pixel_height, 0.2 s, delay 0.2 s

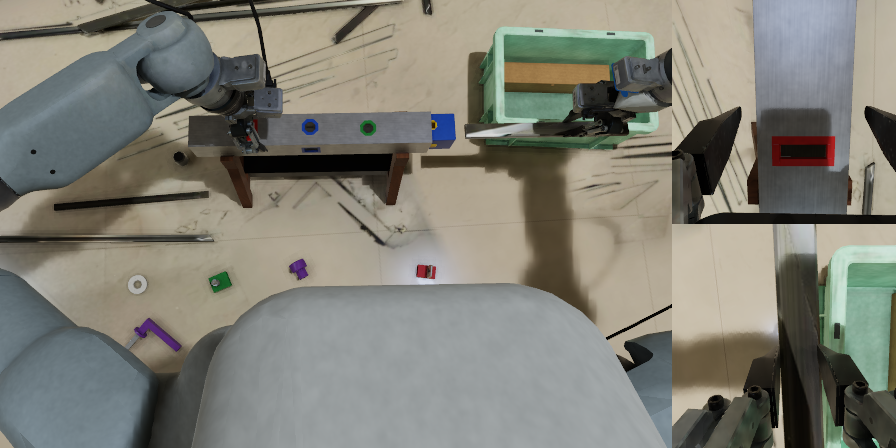R 429 937 332, -26 96 -1, -2 0 100, 25. L -128 911 321, 26 97 1, 2 1 -100, 79. Camera 1196, 0 99 16, 100 0 0

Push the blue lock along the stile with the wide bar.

R567128259500500500475 L268133270500500500499
